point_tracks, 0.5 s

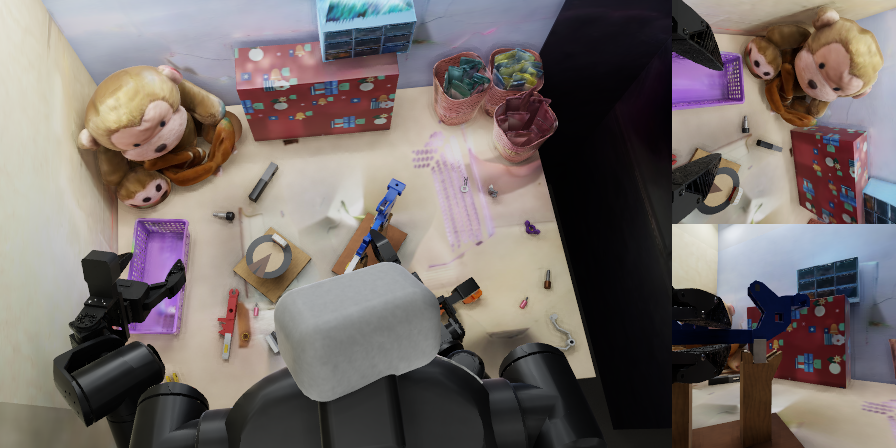R 80 26 1190, -49 -81 32, 2 35 93, 18. L -346 61 1085, 14 -52 84, 99 13 -9, 92. Camera 1266, -2 -35 -93
0: (403.2, 283.8, 1.152)
1: (374.0, 233.0, 1.172)
2: (373.2, 239.0, 1.208)
10: (129.6, 293.8, 0.983)
11: (185.4, 259.0, 1.080)
12: (129.8, 251.4, 1.089)

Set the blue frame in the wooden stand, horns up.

0: (402.8, 284.7, 1.158)
1: (373.7, 235.6, 1.187)
2: (373.3, 238.7, 1.206)
